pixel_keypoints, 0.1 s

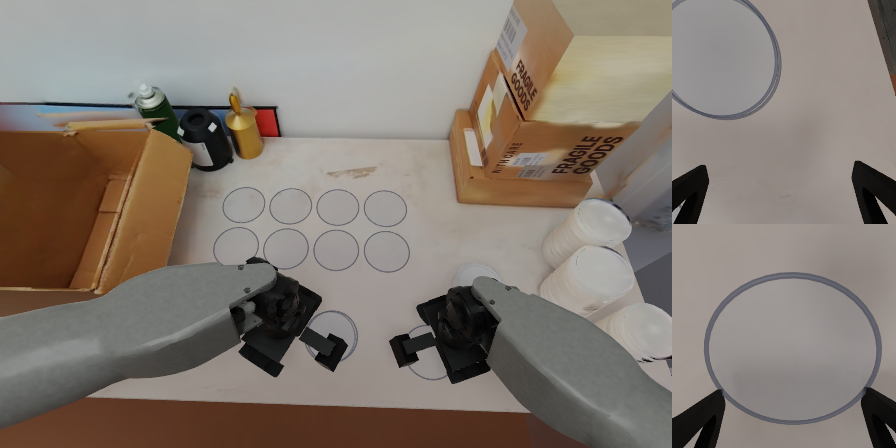R 190 214 664, 2 52 86, -30 -81 50, 85. L -82 186 632, 1 50 87, -51 75 -43, 89. Camera 711, -1 -49 -87

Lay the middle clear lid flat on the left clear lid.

R611649498607720502582638496 L422647473415725473455634480
